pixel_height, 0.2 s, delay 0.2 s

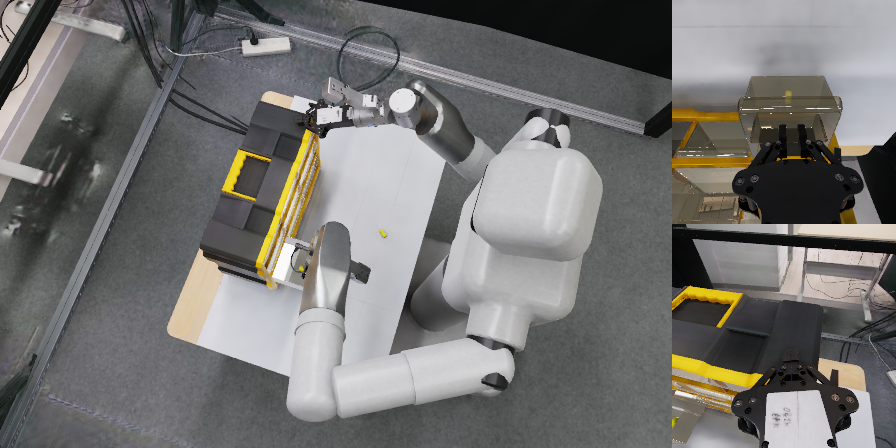R -88 1113 584, -95 31 5, 5 -1 100, 0. L -73 1308 277, -21 98 6, -30 0 -95, 13. Camera 1438, 0 96 28, 100 0 0

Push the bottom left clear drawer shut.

R301122319499500498500 L330274091508502524487
